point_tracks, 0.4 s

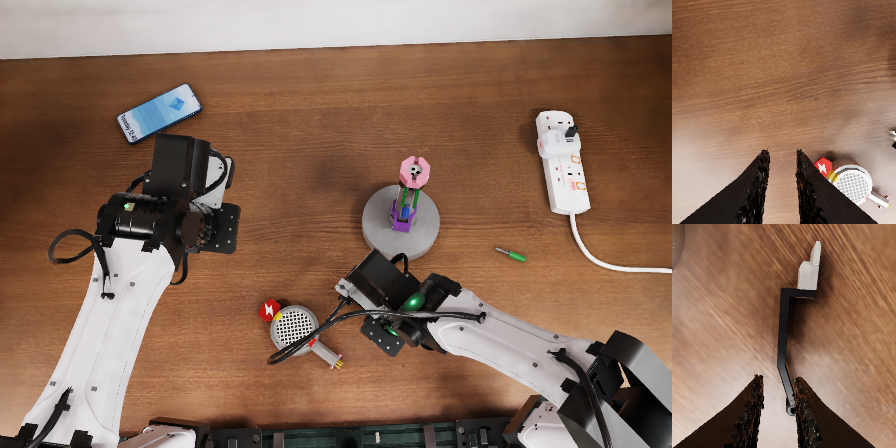R 78 159 876, -15 23 96, 63 -73 28, 19. L -175 3 781, 5 2 100, 99 12 -6, 22. Camera 906, -1 -35 -94
0: (403.1, 316.0, 0.761)
1: (376.0, 330.3, 0.870)
2: (390.5, 311.6, 0.881)
10: (189.6, 225.2, 0.661)
11: (230.5, 228.0, 0.780)
12: (202.5, 224.6, 0.782)

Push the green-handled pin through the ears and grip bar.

0: (398.7, 309.4, 0.747)
1: (368.3, 321.6, 0.857)
2: (382.9, 302.6, 0.868)
10: (189.6, 225.3, 0.661)
11: (230.4, 228.1, 0.780)
12: (202.6, 224.7, 0.782)
